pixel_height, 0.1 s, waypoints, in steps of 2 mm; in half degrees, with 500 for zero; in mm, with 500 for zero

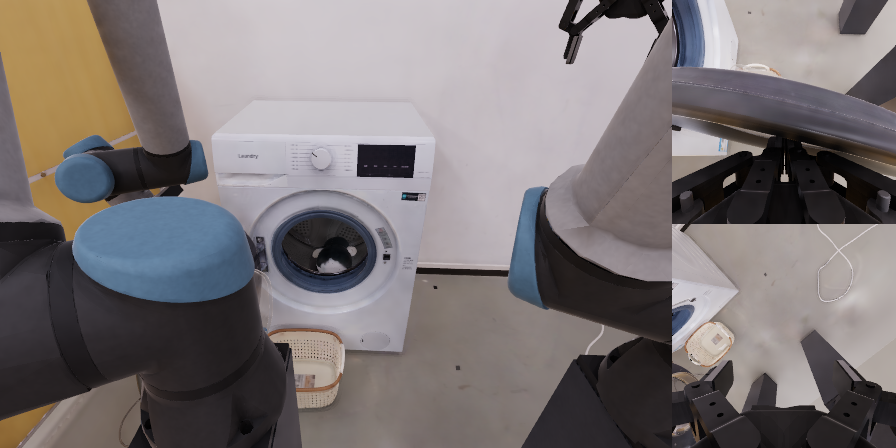R 392 50 530, 1 100 2, 71 1 -71, 85. L -337 462 599, 47 88 -1, -2 0 -100, 1. Camera 1114, 0 52 85, 100 0 0

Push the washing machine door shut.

L220263326500464500499
